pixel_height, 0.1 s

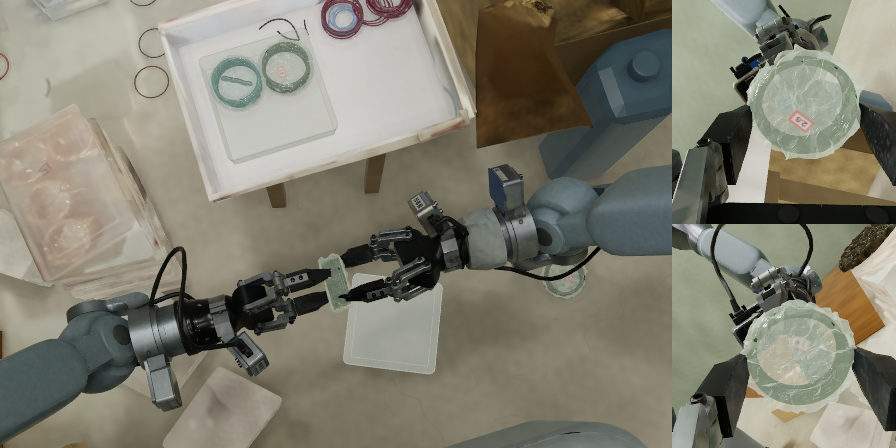R 4 1000 162, -96 0 -28, -21 66 72, 62. L -6 1002 158, 96 0 29, 7 97 -24, 64. Camera 1330, 0 97 23, 100 0 0

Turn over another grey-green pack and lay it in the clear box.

R339281330500500500491 L331285328500500500486
